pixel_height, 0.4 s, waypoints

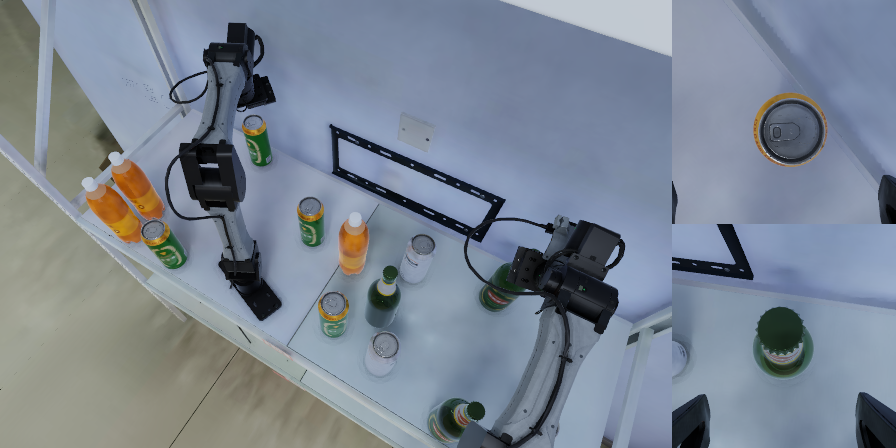R 382 742 323, 20 82 53, 93 0 -36, 72. L -229 782 785, -13 91 39, 93 -2 36, 96. Camera 1029, 0 87 49, 100 0 0

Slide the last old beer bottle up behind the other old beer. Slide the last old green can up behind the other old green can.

R541265297504499498501 L253111219498501496499
